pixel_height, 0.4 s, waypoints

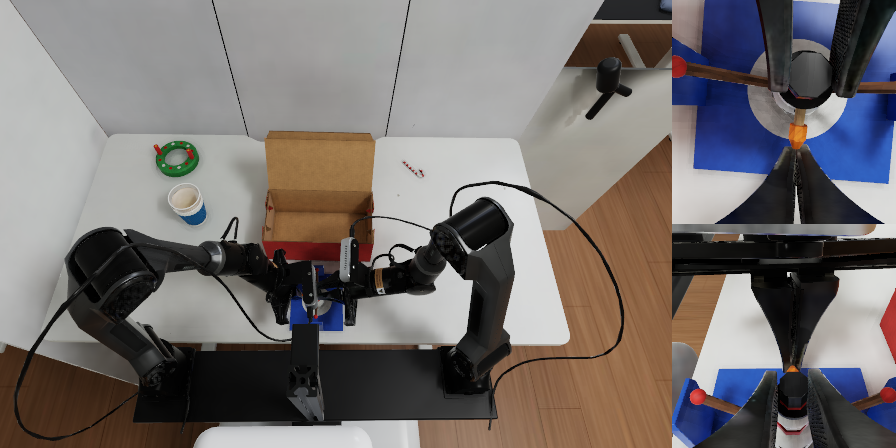R -27 855 296, -91 41 0, 0 0 100, 15. L -79 885 295, 37 93 1, 10 -3 -99, 0. Camera 933, 1 88 48, 100 -1 0

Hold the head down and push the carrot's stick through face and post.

R320292073499500497494 L304294052501501498501
